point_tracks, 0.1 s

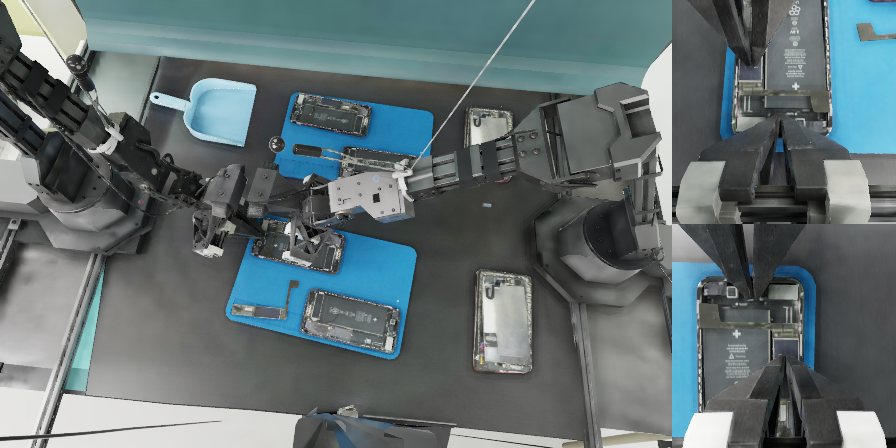R -78 8 815, -43 22 87, 22 -91 34, 0. L -146 16 813, 67 43 61, -22 90 -39, 0. Camera 778, 2 -39 -92
0: (320.0, 212.4, 0.710)
1: (292.5, 233.2, 0.811)
2: (295.2, 223.2, 0.818)
10: (200.9, 202.8, 0.740)
11: (255.1, 237.5, 0.809)
12: (258.2, 227.7, 0.817)

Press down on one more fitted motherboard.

0: (325.7, 212.2, 0.707)
1: (301.0, 233.3, 0.812)
2: (303.7, 223.3, 0.818)
10: (197.6, 199.1, 0.722)
11: (252.3, 234.8, 0.793)
12: (255.5, 224.8, 0.801)
